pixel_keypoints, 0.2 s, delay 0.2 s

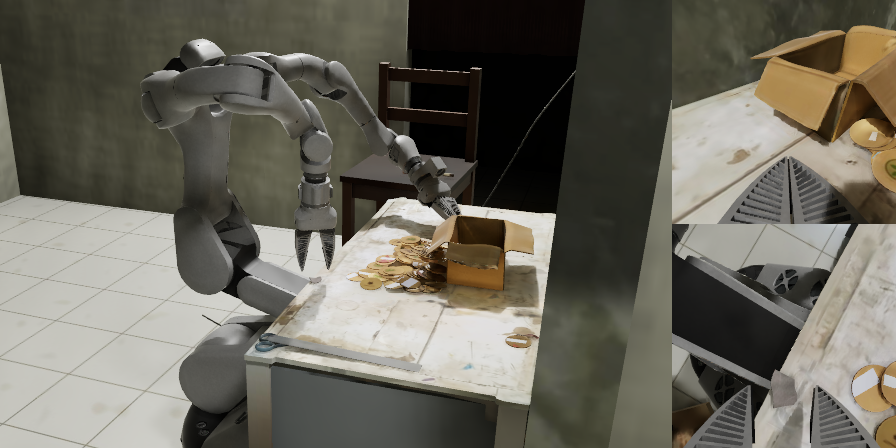R -54 101 1908, -2 88 47, 99 -6 15, 57. L 363 0 2207, 46 70 -54, -86 18 -48, 0. Camera 796, 0 -94 -34

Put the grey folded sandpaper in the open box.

R480505502466568502493566501 L601459500
